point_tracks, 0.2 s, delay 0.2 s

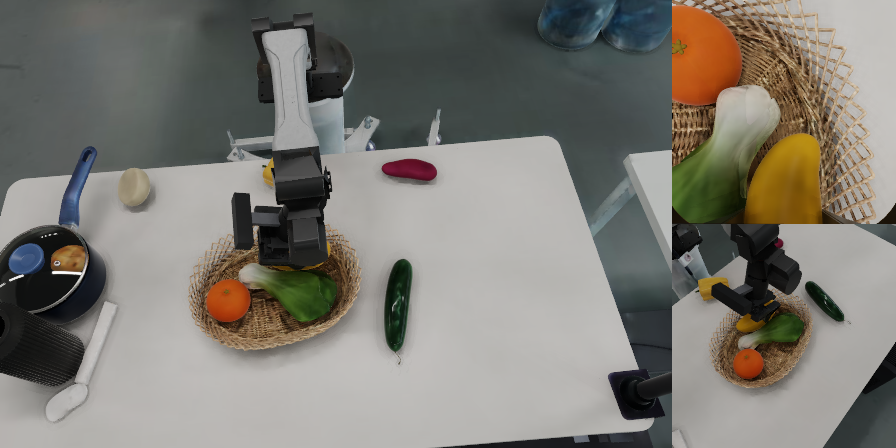R -72 52 918, -37 48 80, -16 -88 45, 58. Camera 879, -4 -46 -89
0: (320.0, 221.1, 0.823)
1: (300.5, 271.0, 0.901)
2: (295.4, 233.4, 0.936)

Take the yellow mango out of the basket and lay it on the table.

0: (346.6, 163.1, 0.761)
1: (329.1, 227.6, 0.828)
2: (316.4, 199.6, 0.862)
